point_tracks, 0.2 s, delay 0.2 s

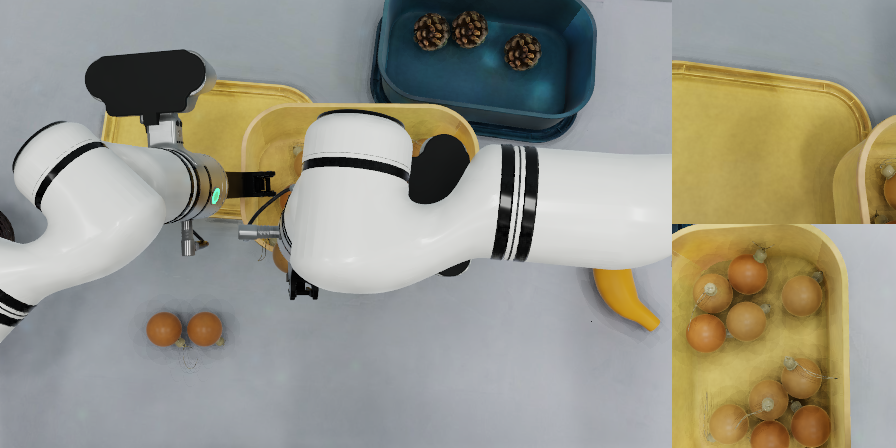R -36 28 726, -14 14 98, 2 99 -14, 36. L -90 -39 803, 21 -5 98, 98 -4 -21, 4. Camera 857, 4 -26 -96
0: (310.8, 238.0, 0.609)
1: (296.3, 224.1, 0.730)
2: (297.3, 283.7, 0.723)
10: (205.3, 186.0, 0.686)
11: (259.8, 185.1, 0.801)
12: (237.5, 186.2, 0.806)

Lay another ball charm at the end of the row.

0: (244.0, 324.0, 0.652)
1: (242.3, 307.7, 0.772)
2: (241.0, 343.6, 0.767)
10: (205.4, 185.9, 0.686)
11: (258.0, 185.1, 0.801)
12: (239.5, 186.0, 0.805)
